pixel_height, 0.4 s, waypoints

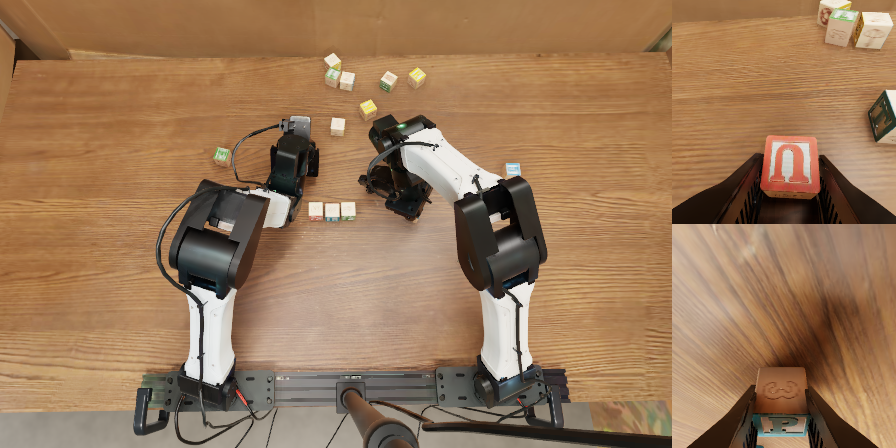R 163 869 328, 22 97 -12, 47 0 88, 29. L -78 873 497, 6 50 86, 100 1 -7, 29. Camera 893, 0 95 32, 100 0 0

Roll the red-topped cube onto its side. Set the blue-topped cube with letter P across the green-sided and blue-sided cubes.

R414200063513501506490 L299124079507507506489
